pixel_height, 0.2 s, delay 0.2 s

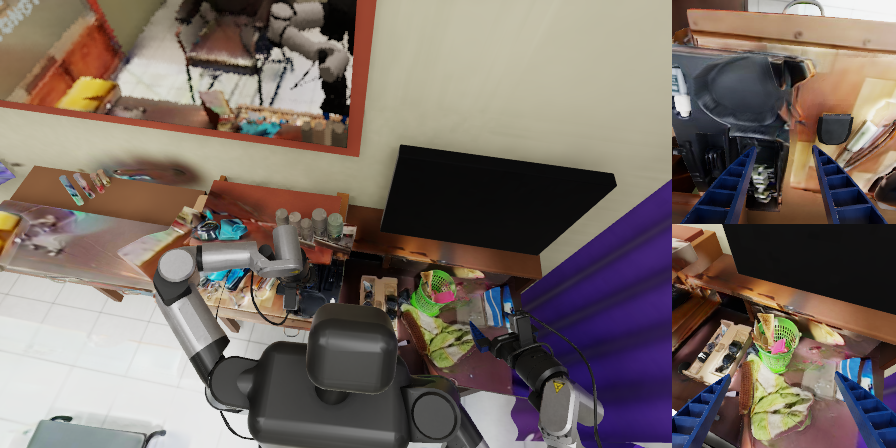R 450 1025 286, -22 59 78, 97 1 26, 102. L -97 1138 433, 3 100 5, -100 3 3, 54. Camera 1368, 2 86 50, 100 -2 0

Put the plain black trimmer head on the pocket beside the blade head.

L281284226499504503501
